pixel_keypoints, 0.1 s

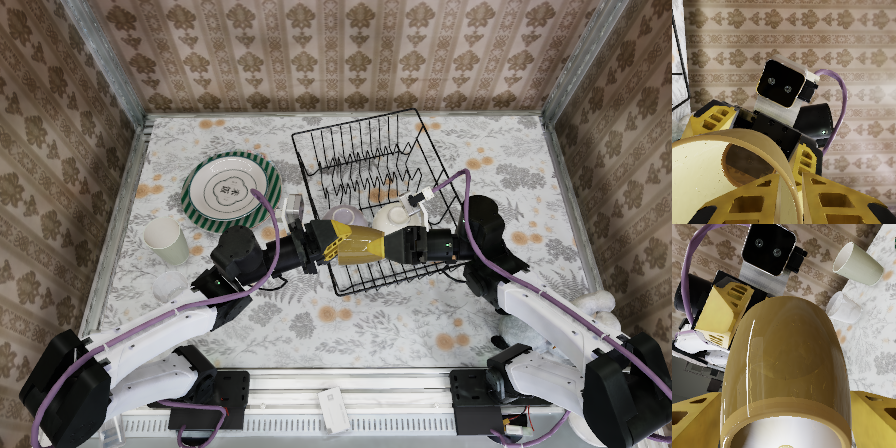R 67 41 808, -100 3 9, 9 4 100, 62. L 15 17 787, 94 -33 11, -7 -50 -86, 6. Camera 992, 0 -49 -87

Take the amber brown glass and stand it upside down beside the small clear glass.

R606533502537535530538534479 L443549502508511504509520497
